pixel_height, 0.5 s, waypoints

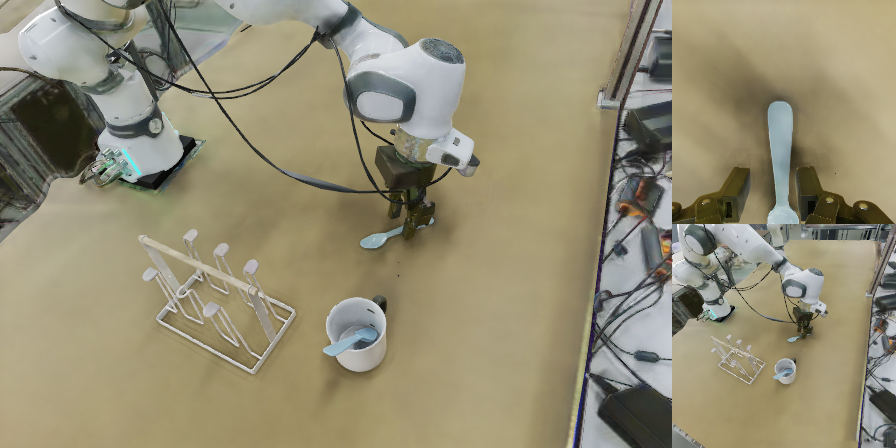R 40 729 624, -19 98 -6, 38 2 -92, 39. Camera 750, -9 75 65, 99 12 0

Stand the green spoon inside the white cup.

R404226017498499501501
